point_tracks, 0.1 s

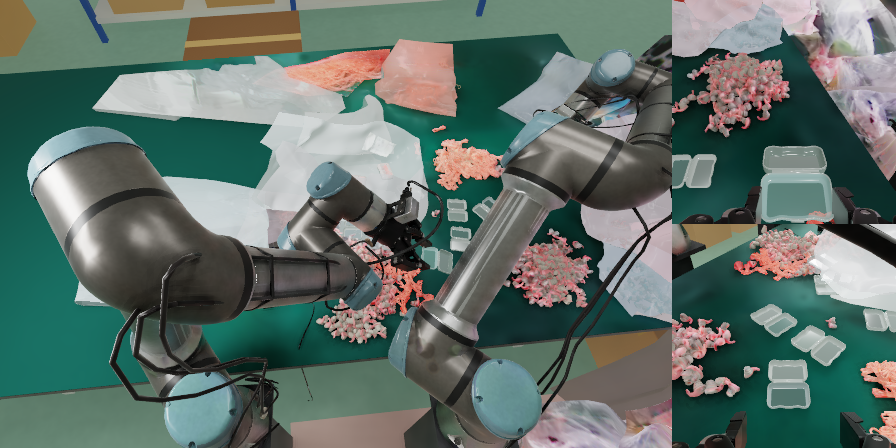R 514 -152 1083, -58 75 33, -60 -66 45, 68. L 198 70 885, 71 50 50, -19 82 -54, 53. Camera 934, -2 -55 -83
0: (558.0, 131.9, 1.043)
1: (538.1, 178.1, 1.063)
2: (511.7, 158.8, 1.102)
10: (390.4, 228.9, 0.826)
11: (423.8, 269.8, 0.866)
12: (426.2, 241.4, 0.905)

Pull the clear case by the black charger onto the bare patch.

0: (558.1, 131.9, 1.043)
1: (538.1, 178.0, 1.063)
2: (511.7, 158.8, 1.102)
10: (418.3, 228.1, 0.909)
11: (445.9, 258.7, 0.963)
12: (446.5, 246.8, 0.981)
